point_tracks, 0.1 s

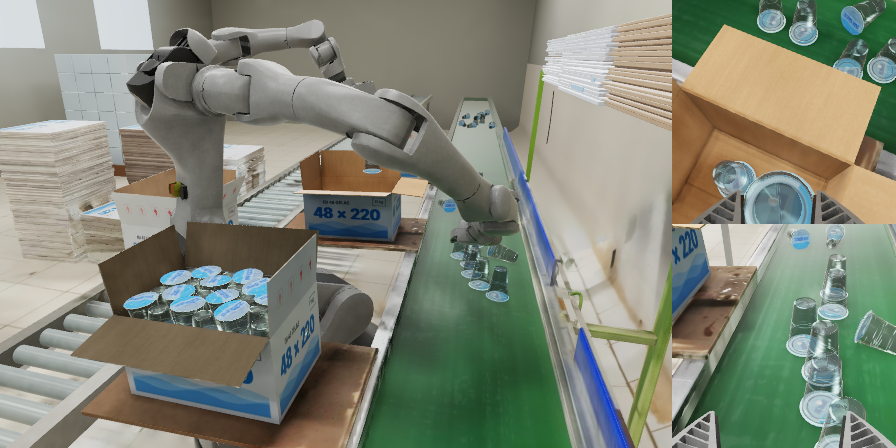R 354 42 1237, 9 20 98, 99 6 -10, 70. L 116 -253 1548, 44 82 36, 15 33 -93, 38. Camera 646, 0 -94 -34
0: (477.7, 231.5, 1.120)
1: (451.1, 238.7, 1.241)
2: (485.4, 240.8, 1.232)
10: (355.6, 116.0, 1.504)
11: (372.7, 150.1, 1.521)
12: (368.8, 147.0, 1.575)

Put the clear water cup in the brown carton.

0: (489.2, 248.6, 1.107)
1: (467.9, 259.1, 1.230)
2: (503.7, 263.9, 1.205)
10: (349.5, 117.9, 1.570)
11: (365.8, 150.0, 1.596)
12: (362.1, 147.9, 1.637)
